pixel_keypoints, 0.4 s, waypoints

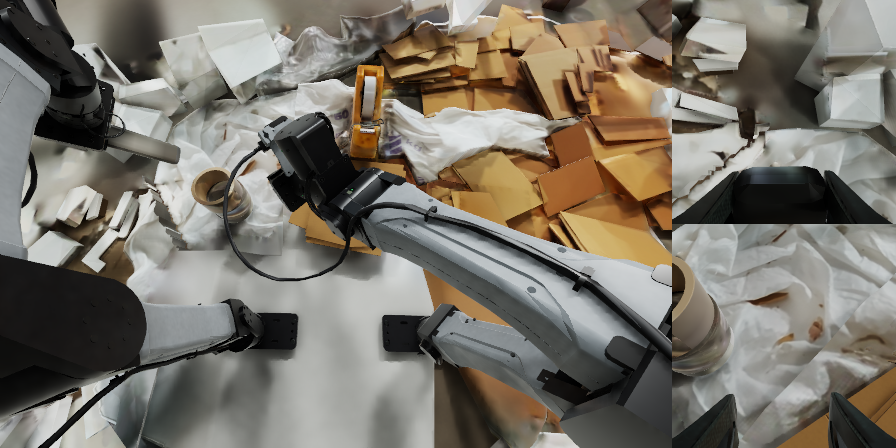R -99 -100 464, -55 -31 77, 73 -63 27, 45. L -417 -160 394, -65 1 76, 8 -99 9, 39. Camera 561, -1 -32 -95

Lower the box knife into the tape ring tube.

R524446515465440469487405474 L289336412264332354258350359
